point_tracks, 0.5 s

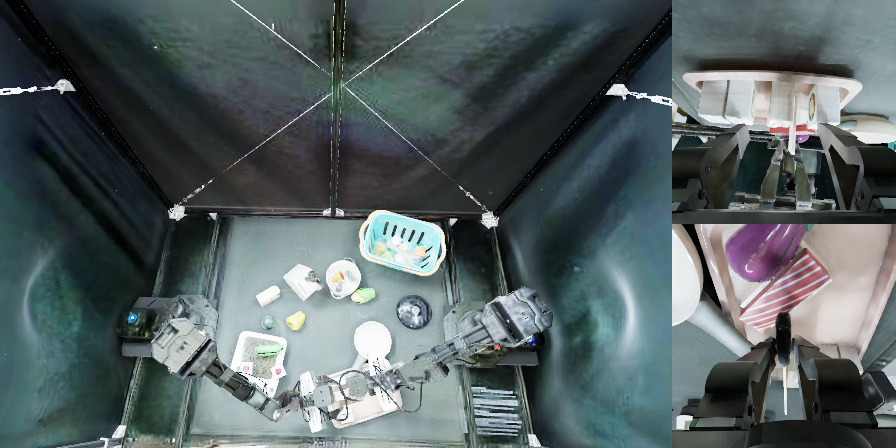R 92 477 1087, -40 47 79, 22 88 -41, 10. L 4 507 1080, 78 12 62, -25 -84 48, 60. Camera 1244, 2 -44 -90
0: (387.5, 378.6, 0.993)
1: (365.7, 378.7, 1.093)
2: (368.3, 389.5, 1.081)
10: (303.6, 402.8, 1.006)
11: (333.9, 381.1, 1.099)
12: (340.8, 410.0, 1.061)

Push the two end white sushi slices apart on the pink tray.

0: (394.0, 376.8, 0.966)
1: (371.4, 378.8, 1.065)
2: (373.2, 386.1, 1.057)
10: (305.2, 403.0, 0.980)
11: (335.0, 380.2, 1.076)
12: (342.7, 409.9, 1.038)
